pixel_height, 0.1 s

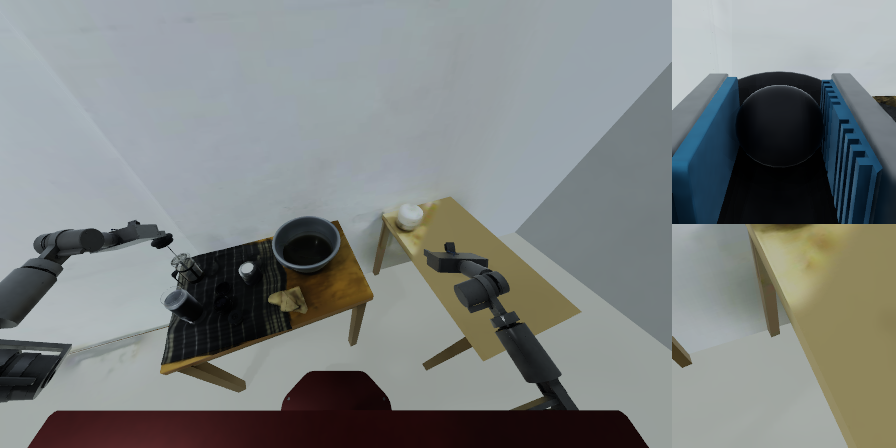R 375 649 465, 1 66 75, 100 1 -2, 74. L -654 597 507, -4 72 70, 95 -18 24, 26. Base. Camera 897, 0 73 69, 100 0 0

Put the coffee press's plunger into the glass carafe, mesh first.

R438253249 L158237290502500500474 B500500500
